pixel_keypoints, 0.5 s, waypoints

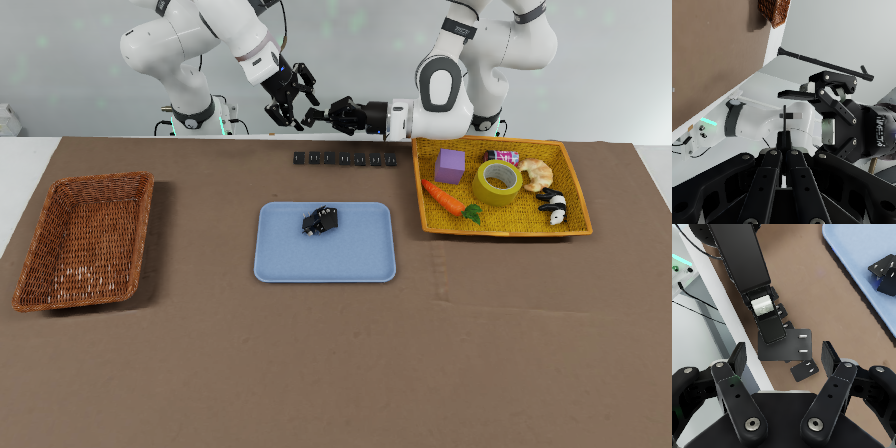R -66 -254 1045, 50 52 69, -47 83 -28, 75. L -41 -256 1042, -99 -7 13, -9 -35 -93, 2. Camera 868, 2 -58 -81

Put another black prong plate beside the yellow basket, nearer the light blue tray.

R442283500476330492468349507 L533342500483335503483342497
